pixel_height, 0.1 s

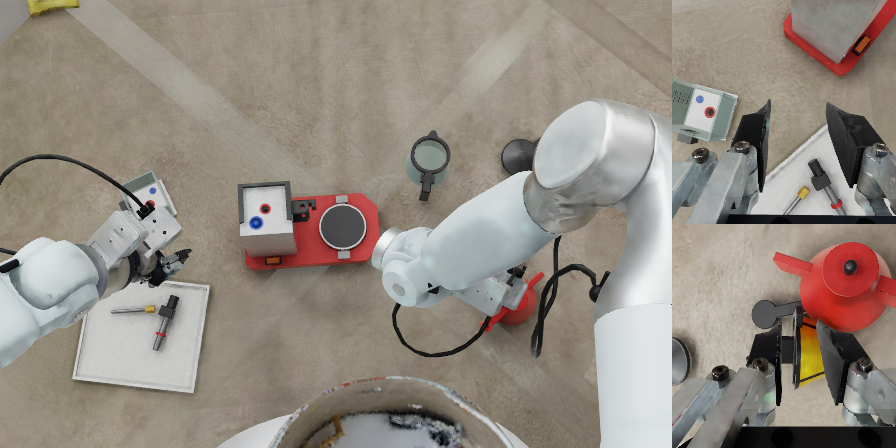R 253 1353 279, 50 85 16, -42 40 -82, 22. L -225 1270 305, 31 88 37, 66 8 -75, 35. Camera 1435, 0 97 25, 100 0 0

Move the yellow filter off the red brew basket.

R504272073500500500501 L179242164500500500501
